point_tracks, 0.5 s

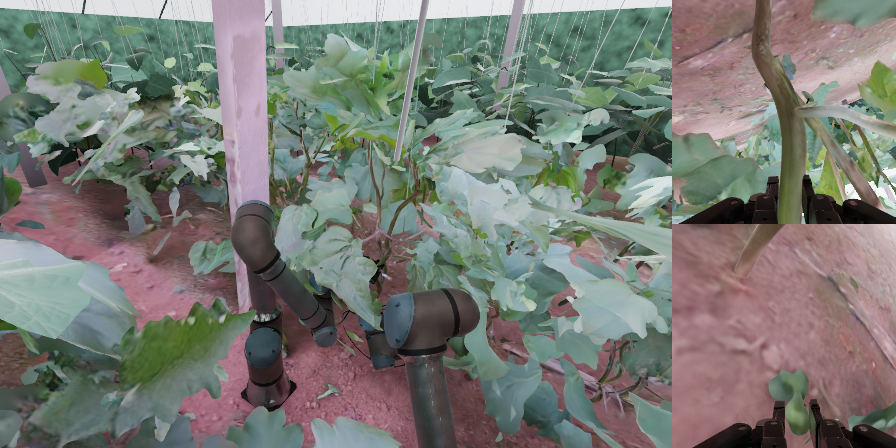R 236 449 1405, 40 42 81, 86 -47 -18, 22. L 170 161 1360, 76 -13 64, -53 -69 49, 21. Camera 1079, 0 -89 -45
0: (385.2, 328.6, 1.308)
1: (389.1, 335.8, 1.409)
2: (398.2, 331.6, 1.401)
10: (357.1, 271.2, 1.284)
11: (375.8, 260.6, 1.370)
12: (382.0, 268.4, 1.350)

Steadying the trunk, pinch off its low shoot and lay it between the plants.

0: (386.5, 330.2, 1.305)
1: (390.8, 338.6, 1.403)
2: (399.9, 334.3, 1.396)
10: (357.3, 271.6, 1.283)
11: (377.7, 263.1, 1.364)
12: (380.7, 266.8, 1.354)
